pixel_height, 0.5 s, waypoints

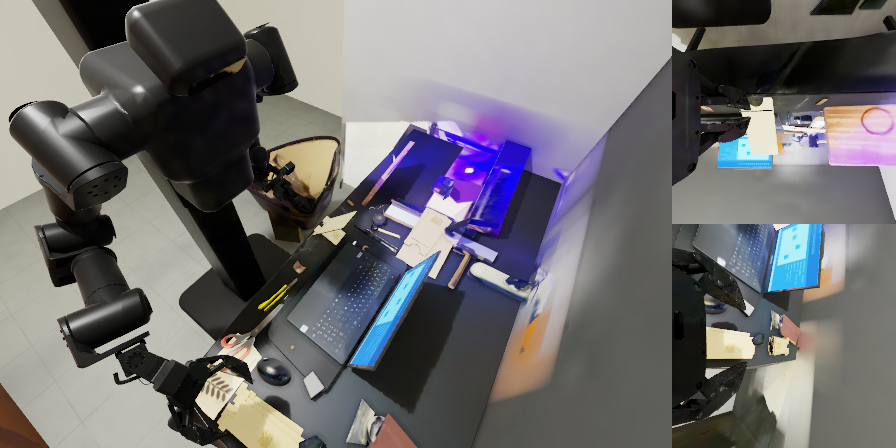R -188 729 63, 76 59 -28, -36 2 -93, 95. L -105 864 756, 79 34 -51, 27 -94 -21, 14. Camera 930, 0 78 62, 100 -1 0

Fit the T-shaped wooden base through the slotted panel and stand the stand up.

L320217043497498502499
